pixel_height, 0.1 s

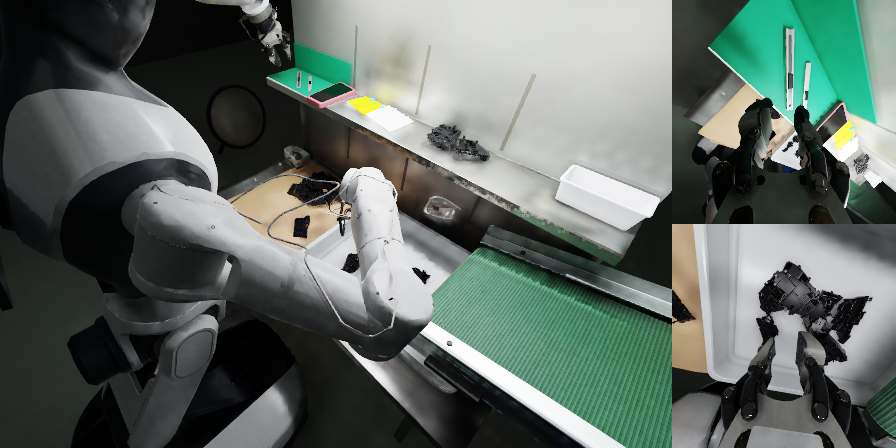R 104 670 598, 15 95 28, 87 0 -49, 29. L -174 355 1131, 31 89 33, 94 -34 5, 27. Camera 803, 0 71 70, 100 0 0

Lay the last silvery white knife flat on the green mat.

R372239133500500500501 L278053470500500500501
